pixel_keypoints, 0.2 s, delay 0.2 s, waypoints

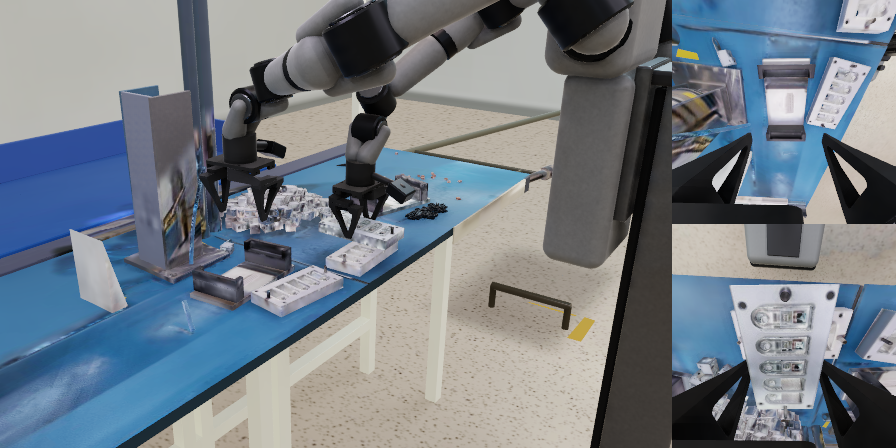R 45 5 1293, -1 93 36, -55 30 -78, 76. L -162 -25 1147, -1 93 36, 86 19 -47, 87. Camera 537, 1 -93 -36

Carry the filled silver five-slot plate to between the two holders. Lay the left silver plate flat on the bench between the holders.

R524426498530507486516520511 L404378501434488500383471502
